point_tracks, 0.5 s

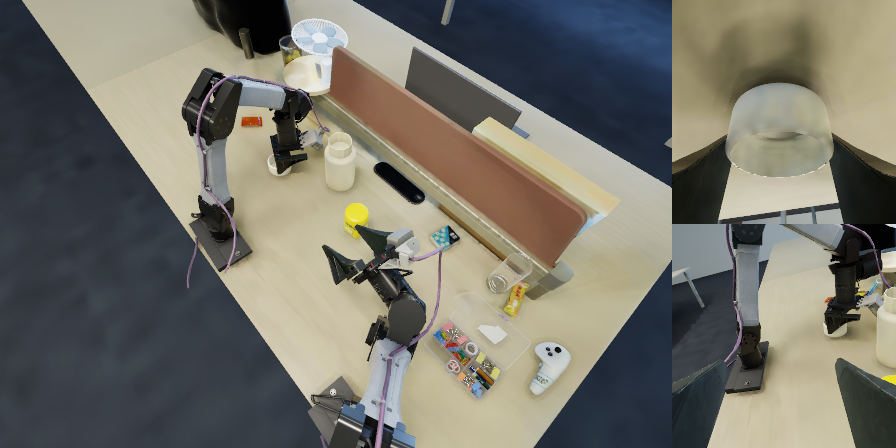R 17 29 665, -58 -80 17, 75 -43 51, 86. L -186 -204 1101, -2 55 84, 24 82 -53, 73. Camera 877, -1 -51 -86
0: (380.5, 288.6, 0.645)
1: (324.3, 251.1, 0.638)
2: (363.3, 227.0, 0.692)
10: (275.0, 134.5, 1.001)
11: (281.9, 172.8, 1.077)
12: (277.6, 152.6, 1.126)

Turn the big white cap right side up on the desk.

0: (367.5, 297.1, 0.647)
1: (309.3, 262.9, 0.654)
2: (352.1, 233.1, 0.682)
10: (273.9, 118.1, 0.941)
11: (286.0, 155.3, 1.023)
12: (283.0, 144.8, 1.053)
